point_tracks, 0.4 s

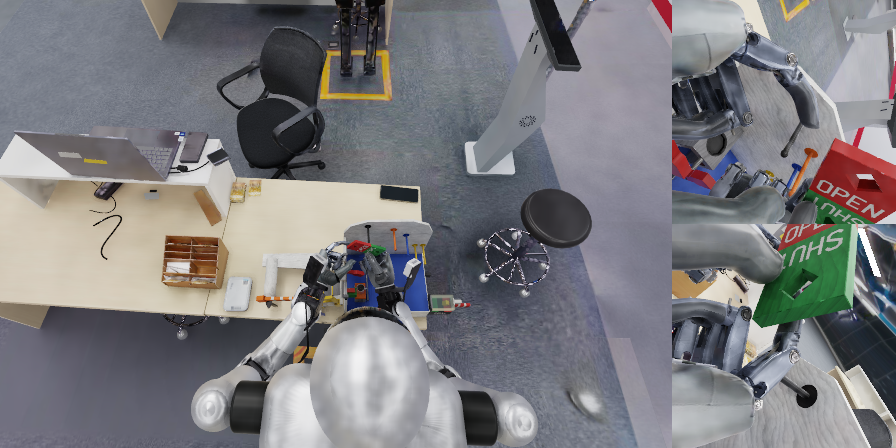R 95 78 1056, -75 -43 -50, 12 -83 54, 6, tips 41 134 92, 40 145 114, 15 109 55, -1 115 59, -24 114 57. L 37 87 1053, 97 -24 -3, 20 88 -44, 44, tips 43 -116 98, 45 -158 130, 17 -105 64, 1 -110 63, -23 -110 63. Camera 1316, -1 -47 -88
0: (396.7, 266.5, 1.116)
1: (368.5, 254.9, 1.049)
2: (369.1, 247.1, 1.063)
3: (0.041, 0.134, 0.092)
4: (0.040, 0.145, 0.114)
5: (0.015, 0.109, 0.055)
6: (-0.001, 0.115, 0.059)
7: (-0.024, 0.114, 0.057)
10: (308.5, 264.0, 1.057)
11: (351.4, 264.7, 1.038)
12: (346.6, 244.2, 1.067)
13: (0.043, -0.116, 0.098)
14: (0.045, -0.158, 0.130)
15: (0.017, -0.105, 0.064)
16: (0.001, -0.110, 0.063)
17: (-0.023, -0.110, 0.063)

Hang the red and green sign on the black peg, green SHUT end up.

0: (396.7, 266.5, 1.116)
1: (368.5, 254.0, 1.051)
2: (369.1, 248.0, 1.062)
10: (299.7, 244.0, 0.992)
11: (343.0, 257.6, 1.010)
12: (344.0, 232.5, 1.006)
